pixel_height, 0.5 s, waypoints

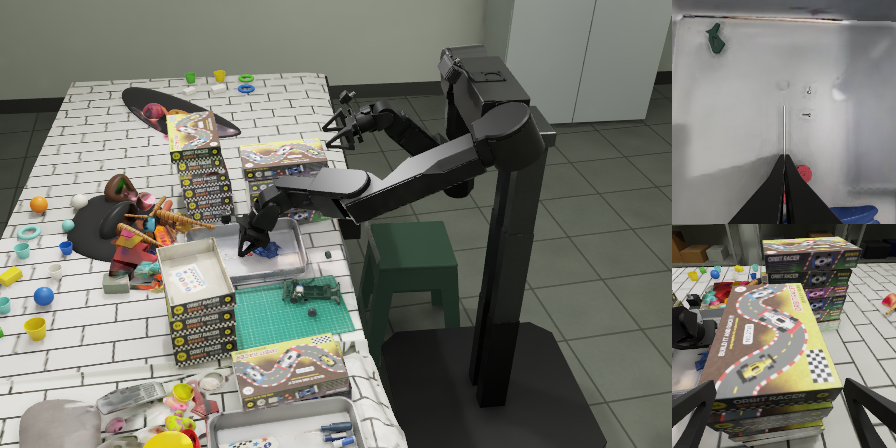R -22 986 1880, -93 36 -10, -10 2 99, 99. L -253 1205 1626, -49 86 -12, -23 1 97, 1. Camera 1222, 0 56 83, 100 0 0

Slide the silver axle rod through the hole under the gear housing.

R328136238500499500499 L260252068500537504499
